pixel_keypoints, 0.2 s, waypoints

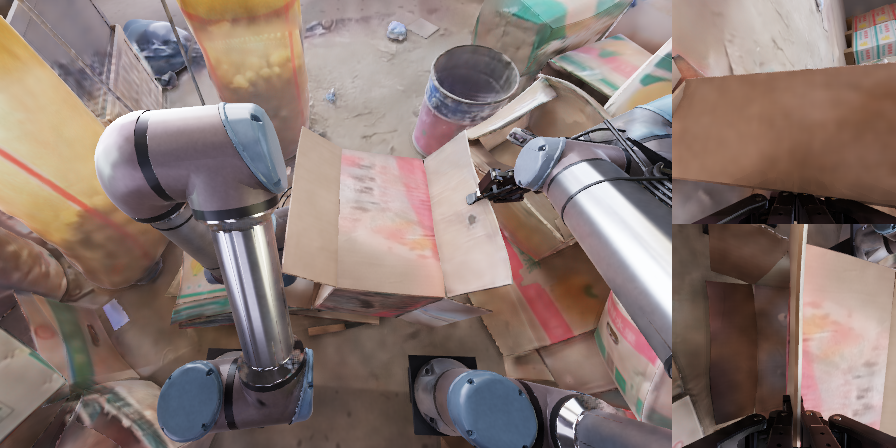R 315 -58 629, -59 31 74, -80 -29 -52, 4. L 41 -64 845, 72 -25 65, 44 -57 -70, 0. Camera 945, -1 -42 -91

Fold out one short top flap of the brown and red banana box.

R694428500638464497634461503 L477478497508464501506467493
